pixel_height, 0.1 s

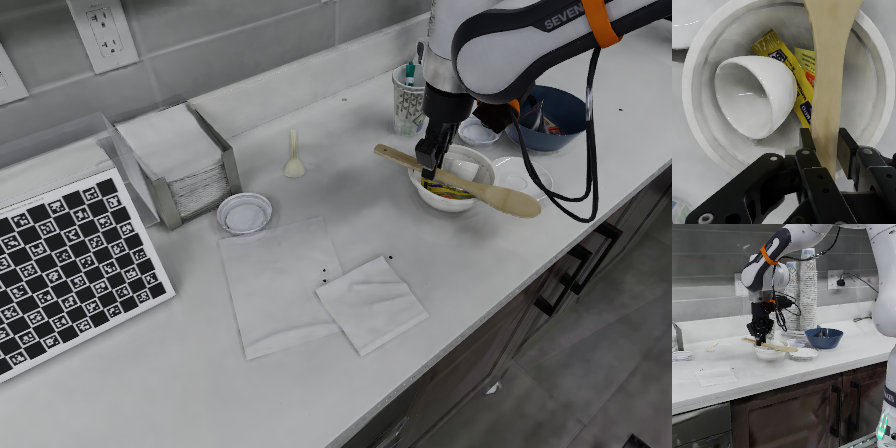R 172 515 606, -1 100 0, -55 0 -84, 23. Camera 579, 1 74 68, 100 -1 0

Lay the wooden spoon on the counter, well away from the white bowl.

R434163074500500499477
